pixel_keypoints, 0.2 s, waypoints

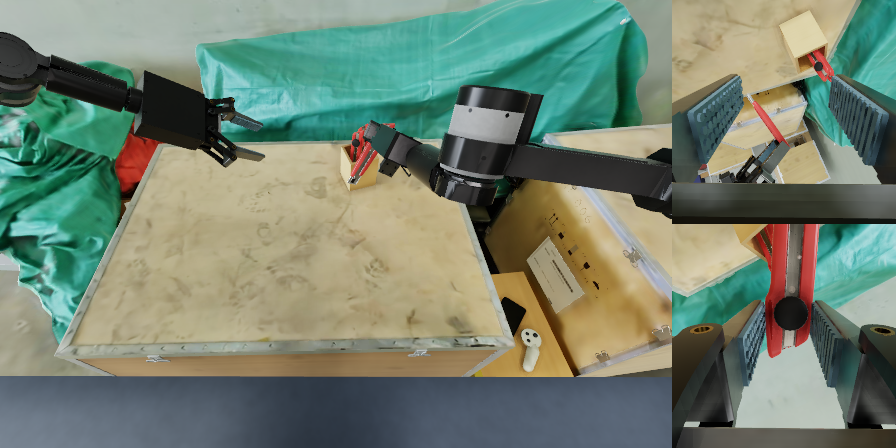R 95 -176 638, -10 -40 91, -90 -34 -26, 31. L -157 -164 633, 71 11 70, -11 -96 27, 59. Base. Head 0 53. Camera 665, 0 -61 -79

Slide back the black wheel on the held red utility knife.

R562373535551346509542344523 L359346501420348502422405499
